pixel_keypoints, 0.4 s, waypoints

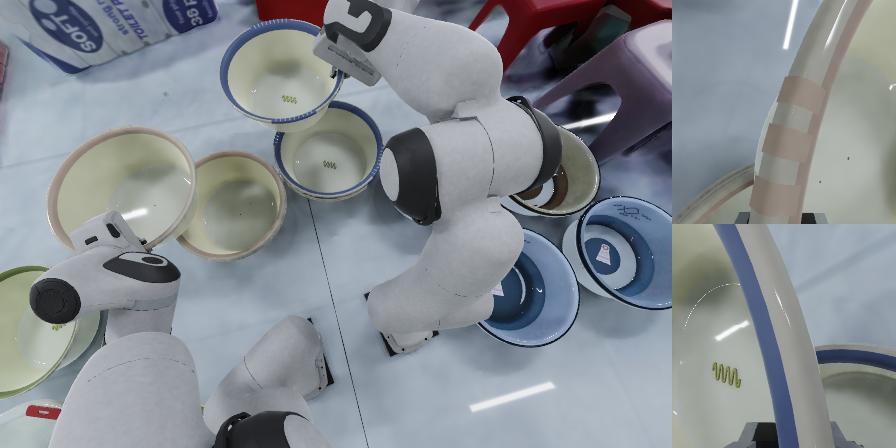R 2 -432 780, -51 19 84, 85 22 47, 8. L -462 54 645, -23 -19 95, -39 -88 -28, 8. Camera 926, 0 -28 -96

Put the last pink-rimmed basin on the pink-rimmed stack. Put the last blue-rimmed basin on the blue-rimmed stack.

R563275466531318472536322467 L320557523350524525351536520
